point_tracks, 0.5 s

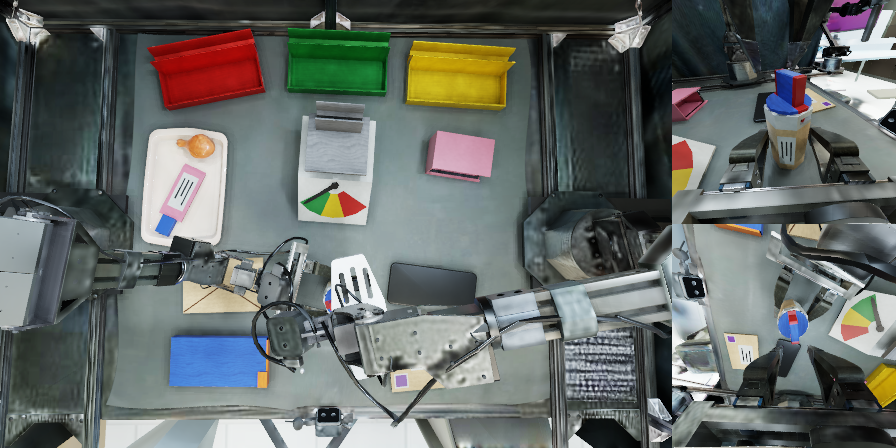R 35 114 553, -3 4 100, -20 -98 4, 34. L 12 129 645, 95 26 15, -25 96 -8, 53. Camera 705, 2 -7 -100
0: (368.0, 316.0, 0.433)
1: (362.5, 317.0, 0.552)
2: (355.3, 282.0, 0.554)
10: (276.6, 280.7, 0.628)
11: (337.6, 317.5, 0.642)
12: (348.1, 276.9, 0.648)

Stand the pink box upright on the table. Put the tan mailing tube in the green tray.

0: (436.8, 308.1, 0.413)
1: (405.2, 305.6, 0.533)
2: (402.7, 268.9, 0.531)
10: (272.8, 279.5, 0.590)
11: (338.5, 313.1, 0.611)
12: (347.2, 278.2, 0.615)
